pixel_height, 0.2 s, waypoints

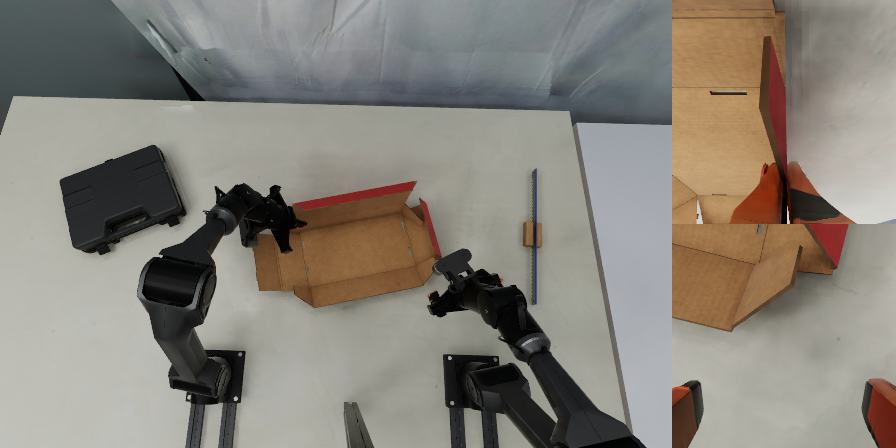R 263 885 125, -10 97 23, 91 0 42, 91. L -87 904 293, 59 80 11, -21 1 98, 3. Camera 971, 0 95 31, 100 0 0

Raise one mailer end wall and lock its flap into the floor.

R448291085504504501501 L300223066500500500497
